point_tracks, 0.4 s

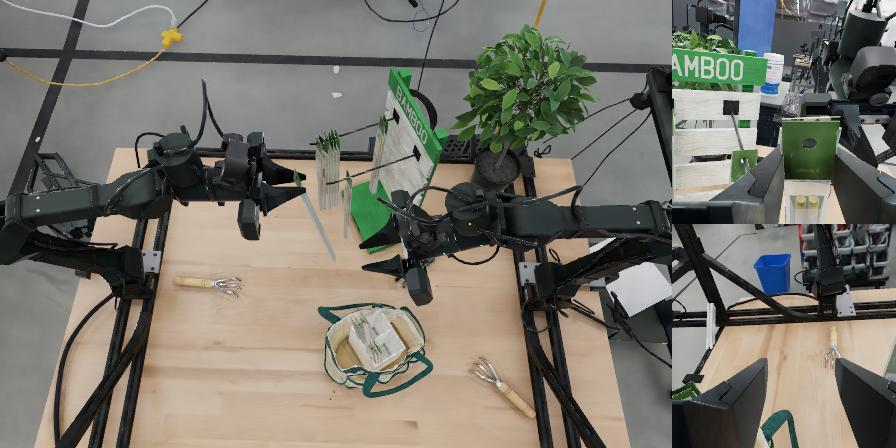R 52 54 747, -93 26 27, -8 -85 52, 35. L -61 -65 745, 100 -1 2, 2 83 -56, 23. Camera 1032, 0 -42 -91
0: (439.7, 238.4, 0.715)
1: (369.7, 271.6, 0.733)
2: (365.7, 241.9, 0.762)
10: (225.7, 184.8, 0.742)
11: (298.7, 194.7, 0.733)
12: (299.4, 174.3, 0.757)

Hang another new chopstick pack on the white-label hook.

0: (449.5, 265.1, 0.806)
1: (400.4, 313.2, 0.788)
2: (383.6, 286.5, 0.810)
10: (226.0, 171.3, 0.798)
11: (293.7, 167.0, 0.830)
12: (288.4, 153.2, 0.844)
